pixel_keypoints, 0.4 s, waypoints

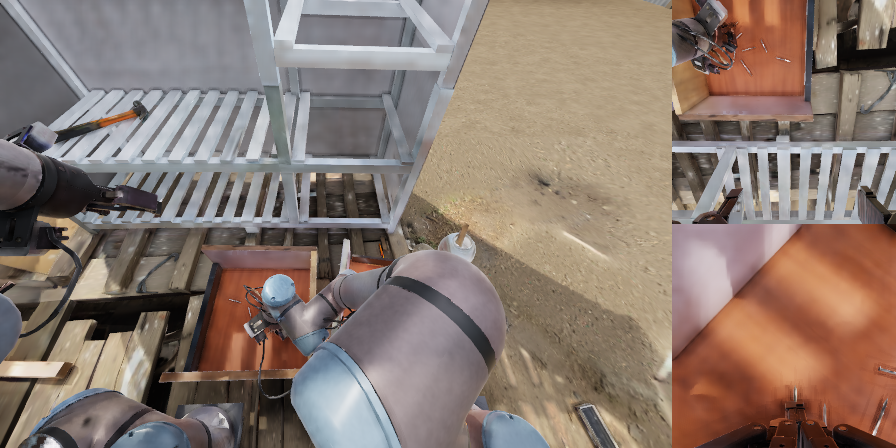R -208 348 794, -23 63 75, -65 -67 36, 1. L -375 -28 441, -2 14 99, -100 1 -3, 87. Camera 897, 1 -59 -81

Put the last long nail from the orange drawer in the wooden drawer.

R441639508442663504437650511 L228451500269478500330477500
